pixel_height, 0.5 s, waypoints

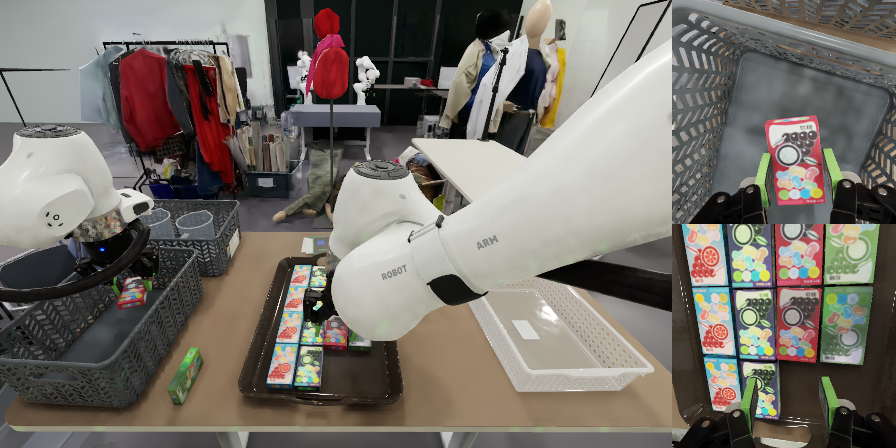R -1 462 384, -17 98 11, 98 18 -3, 58. L -430 439 479, -8 98 16, 94 2 34, 45. Camera 532, 0 51 86, 100 0 0

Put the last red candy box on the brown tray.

R355310094501501496499 L147261177499510505501
